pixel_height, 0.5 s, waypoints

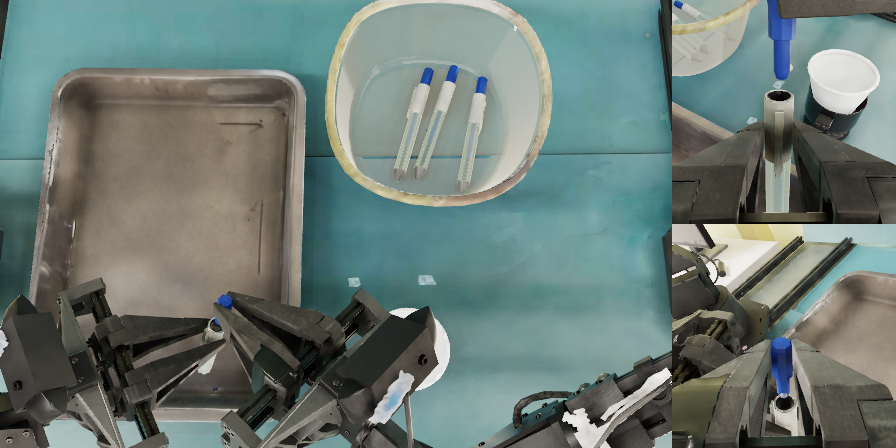R -82 570 86, -75 17 64, 65 36 67, 11. L -110 635 71, 85 34 40, 45 -11 -88, 14. Camera 812, 0 97 26, 100 0 0

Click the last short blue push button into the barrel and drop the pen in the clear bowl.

R229312233500500500489 L209337176500500500486
